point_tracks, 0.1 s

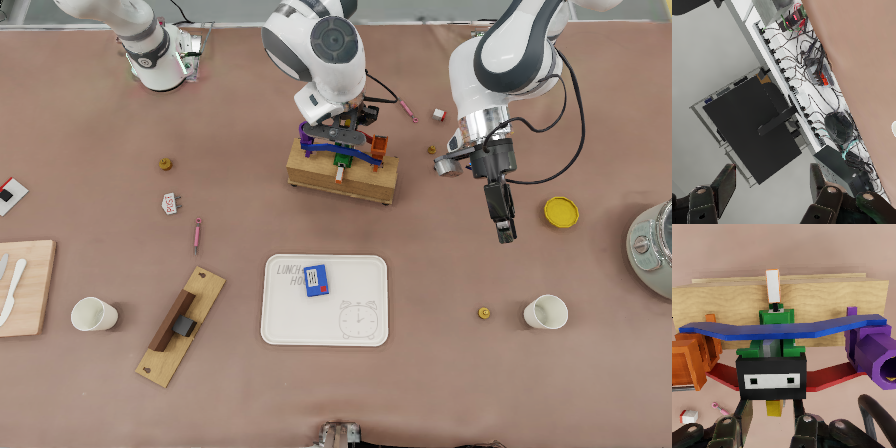R 26 -233 953, 8 9 99, -98 -20 10, 33. L 310 23 752, 19 98 -4, 47 -5 88, 60. Camera 1050, -2 -33 -94
0: (344.0, 101.0, 0.833)
1: (358.9, 123.2, 0.950)
2: (335.9, 119.1, 0.955)
10: (495.7, 171.6, 0.756)
11: (511.3, 235.4, 0.787)
12: (506.7, 239.0, 0.716)

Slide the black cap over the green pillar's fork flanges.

0: (343.5, 103.0, 0.832)
1: (358.6, 125.0, 0.948)
2: (335.3, 120.8, 0.954)
10: (495.8, 171.5, 0.756)
11: (511.3, 235.3, 0.787)
12: (506.8, 239.0, 0.716)
